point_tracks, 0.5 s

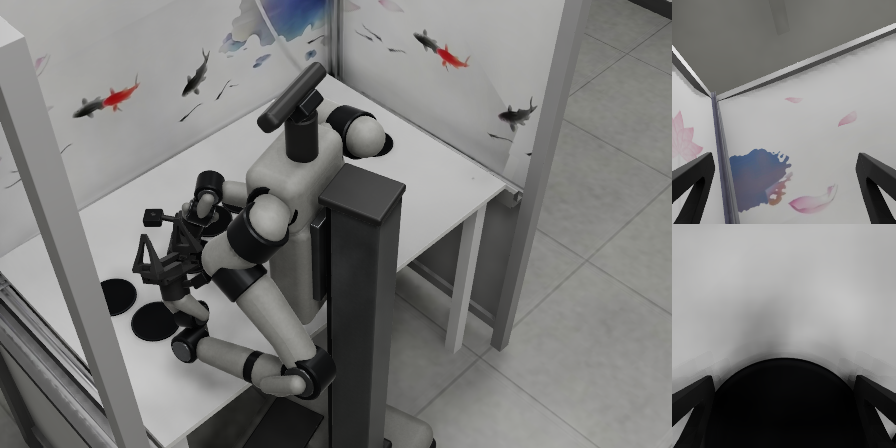R -385 68 2094, -42 62 66, 3 -72 69, 89. L -337 15 1669, -16 -94 -29, 52 -33 79, 90. Base. Camera 1573, 0 -69 -72
0: (193.0, 221.3, 2.015)
1: (174.1, 269.0, 2.056)
2: (181.0, 235.6, 2.132)
10: (175.0, 288.8, 1.704)
11: (180.7, 222.5, 1.712)
12: (142.0, 241.4, 1.626)
base: (0.000, 0.000, 0.000)

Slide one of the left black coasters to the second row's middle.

0: (208.6, 219.8, 2.018)
1: (191.7, 268.8, 2.057)
2: (194.4, 235.3, 2.132)
10: (175.0, 288.9, 1.704)
11: (180.5, 222.5, 1.712)
12: (142.0, 241.5, 1.626)
